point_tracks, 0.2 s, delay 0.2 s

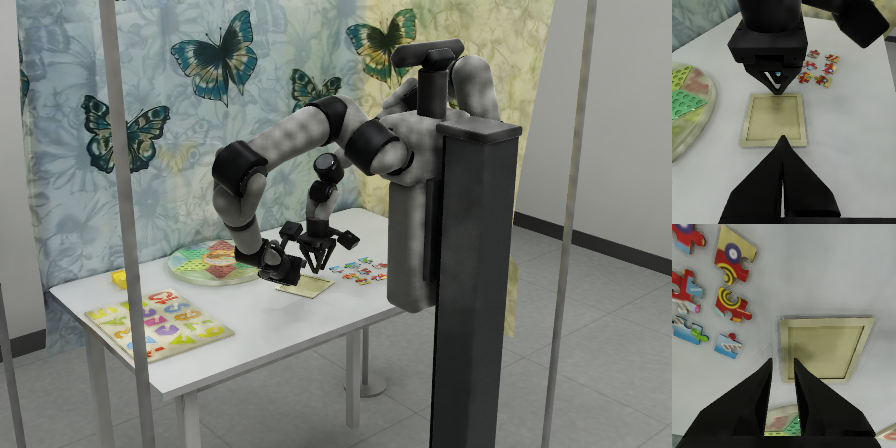R -44 108 1995, 0 94 34, -51 30 -81, 26. L -92 124 1890, 40 29 87, 87 18 -47, 0. Camera 818, 0 -94 -34
0: (317.7, 222.2, 1.954)
1: (323.0, 264.3, 2.013)
2: (313.3, 270.5, 1.976)
10: (273.3, 263.9, 1.786)
11: (300.8, 277.3, 1.885)
12: (293.6, 275.6, 1.894)

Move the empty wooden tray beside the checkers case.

0: (315.5, 224.0, 1.953)
1: (320.3, 266.2, 2.012)
2: (310.9, 272.3, 1.975)
10: (273.3, 264.0, 1.786)
11: (300.8, 277.4, 1.885)
12: (293.7, 275.6, 1.894)
